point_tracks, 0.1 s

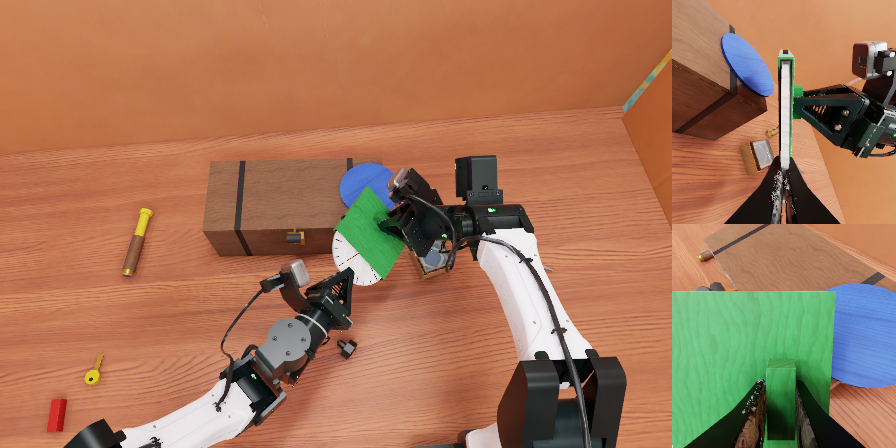R 92 -3 792, -70 -1 71, 52 -69 51, 16. L 18 86 749, 53 -69 50, 54 -18 -82, 4. Camera 909, -1 -43 -90
0: (447.6, 222.5, 0.706)
1: (383.3, 229.3, 0.783)
2: (392.6, 215.5, 0.801)
10: (306.4, 333.3, 0.689)
11: (350.8, 274.7, 0.739)
12: (342.7, 276.0, 0.758)

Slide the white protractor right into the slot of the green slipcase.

0: (447.6, 222.6, 0.706)
1: (385.4, 226.2, 0.787)
2: (390.6, 218.5, 0.797)
10: (309.1, 328.4, 0.694)
11: (352.7, 271.0, 0.745)
12: (346.0, 272.0, 0.762)
